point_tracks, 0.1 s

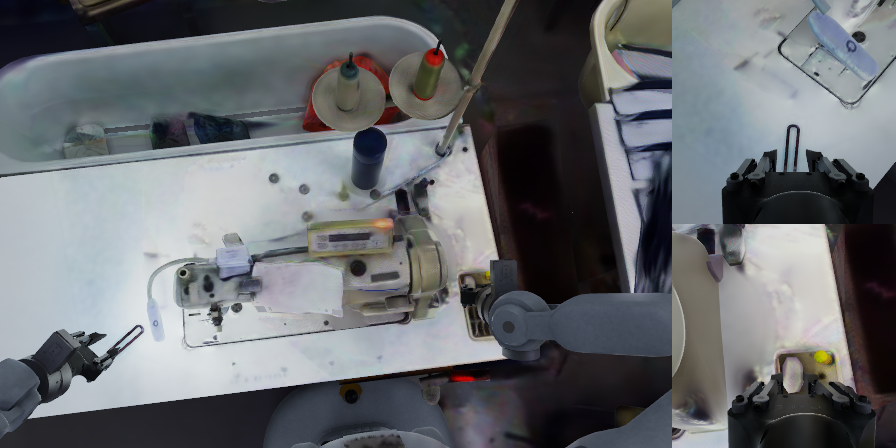R 287 133 1161, -1 -7 100, 100 -3 1, 24. L -437 230 1054, 12 -4 99, 75 66 -6, 35. Camera 1170, 0 -27 -96
0: (486.8, 298.3, 1.041)
1: (460.4, 286.7, 1.161)
2: (481.0, 286.1, 1.161)
10: (73.5, 360.9, 0.935)
11: (120.7, 352.5, 1.052)
12: (100.0, 333.2, 1.056)

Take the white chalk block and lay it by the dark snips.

0: (488.0, 299.1, 1.034)
1: (467.0, 287.2, 1.153)
2: (476.5, 286.9, 1.153)
10: (73.5, 360.7, 0.935)
11: (120.9, 352.4, 1.052)
12: (100.0, 332.9, 1.056)
